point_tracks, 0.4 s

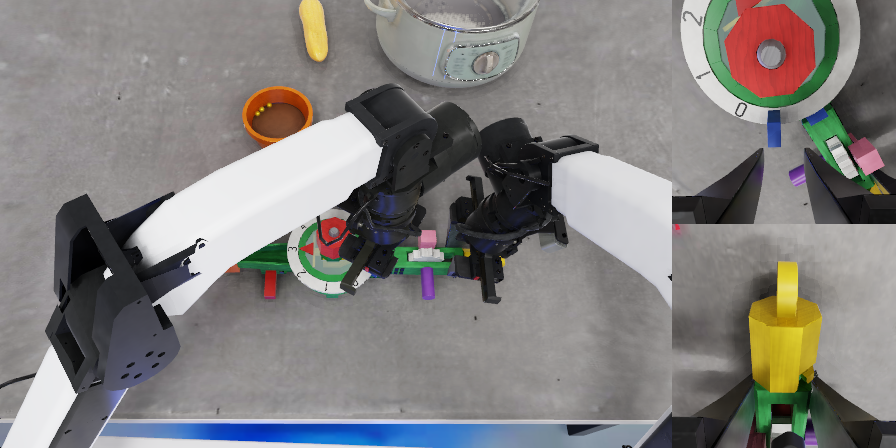R 154 49 746, -28 44 85, -2 89 -46, 30. L 55 36 663, 3 46 89, 51 -77 38, 25. Camera 706, 2 -46 -89
0: (499.1, 220.3, 0.643)
1: (450.3, 243.5, 0.757)
2: (453.2, 277.8, 0.734)
10: (387.3, 205.4, 0.556)
11: (391.3, 239.9, 0.671)
12: (373.0, 269.9, 0.654)

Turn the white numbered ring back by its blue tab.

0: (499.0, 220.3, 0.643)
1: (451.1, 253.6, 0.750)
2: (452.3, 267.3, 0.741)
10: (377.5, 217.6, 0.575)
11: (378.2, 250.0, 0.690)
12: (360.1, 278.5, 0.672)
